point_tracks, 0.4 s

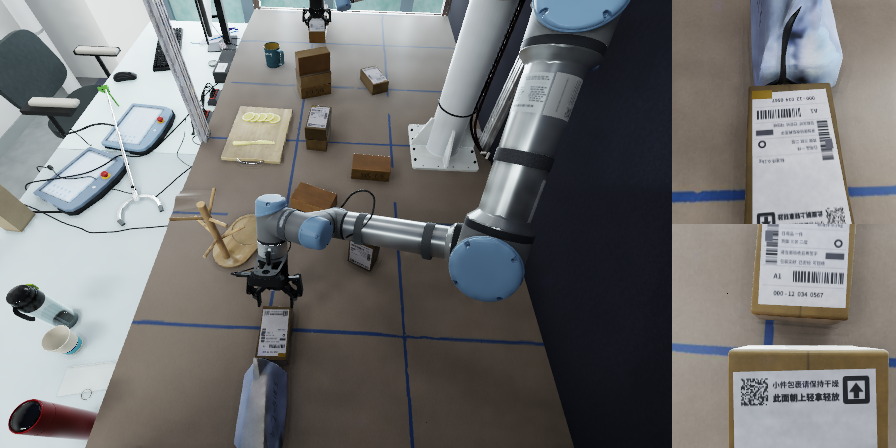R -98 -1017 1800, -1 57 82, 100 -1 3, 85. L -168 230 962, -3 89 45, -100 -4 2, 87. Camera 1003, 1 -57 -82
0: (316.6, 5.0, 1.702)
1: (307.3, 30.0, 1.799)
2: (327.3, 30.1, 1.802)
10: (273.9, 270.3, 0.909)
11: (256.9, 305.2, 0.963)
12: (295.0, 307.0, 0.961)

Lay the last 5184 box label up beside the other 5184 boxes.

0: (315.6, 3.0, 1.704)
1: (310.2, 27.9, 1.803)
2: (322.5, 28.4, 1.802)
10: (273.9, 270.4, 0.909)
11: (256.8, 305.2, 0.963)
12: (295.1, 307.0, 0.962)
